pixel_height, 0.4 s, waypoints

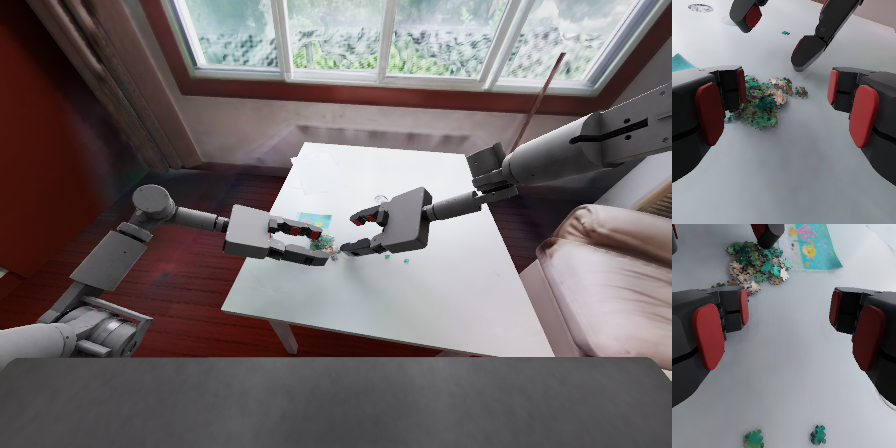R 54 626 505, -63 70 33, 30 -17 94, 106. L -53 618 458, 88 46 11, 19 -14 -97, 106. Base. Camera 665, 0 75 67, 100 0 0

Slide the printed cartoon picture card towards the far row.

R350228059499499499500 L319242063500500501500 B500500499
